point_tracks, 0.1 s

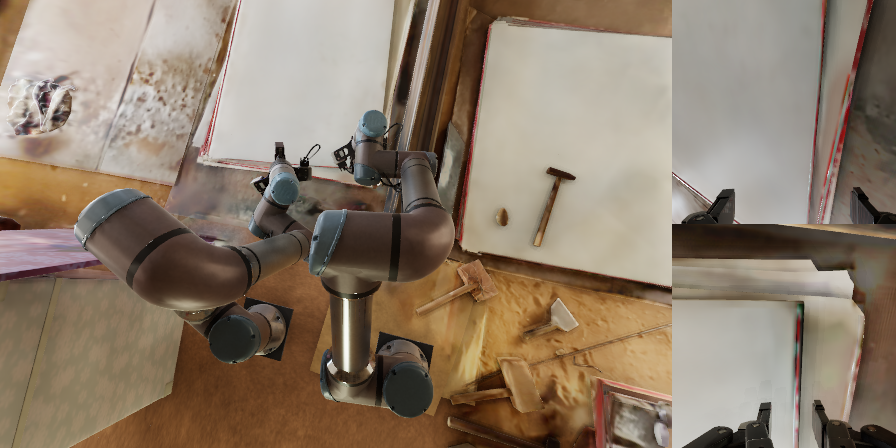R 60 -223 1143, -14 16 98, -12 98 -18, 35. L -196 -212 1068, -22 -41 88, -4 91 41, 88. Camera 1136, -11 -19 -98
0: (359.4, 150.5, 1.026)
1: (353.1, 156.2, 1.148)
2: (351.4, 170.3, 1.139)
10: (281.3, 171.4, 0.962)
11: (279.5, 177.5, 1.090)
12: (278.3, 146.3, 1.046)

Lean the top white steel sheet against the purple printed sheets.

0: (360.1, 151.0, 1.030)
1: (353.8, 156.6, 1.152)
2: (352.1, 170.7, 1.142)
10: (281.3, 171.4, 0.962)
11: (279.5, 177.5, 1.090)
12: (278.2, 146.4, 1.046)
